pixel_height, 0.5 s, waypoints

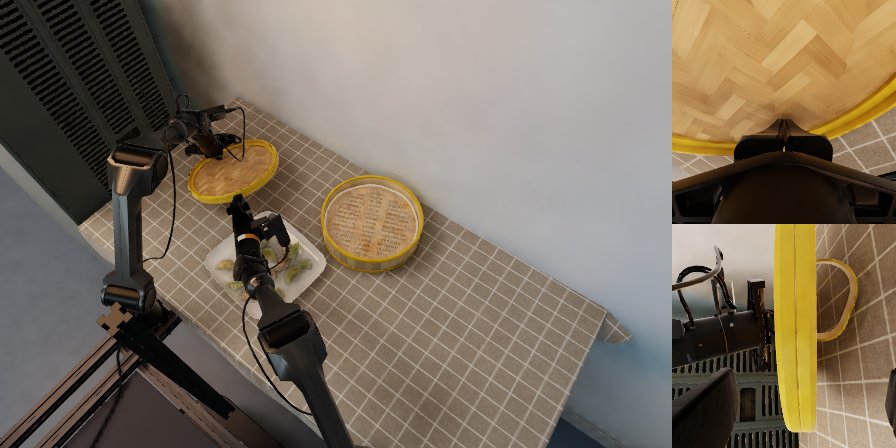R -239 952 634, -23 29 93, 21 95 -24, 64. L -349 1024 870, 6 95 31, -97 13 -22, 0. Camera 1061, 0 85 52, 100 0 0

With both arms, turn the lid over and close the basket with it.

R242201109494501494499 L219156036498500500500
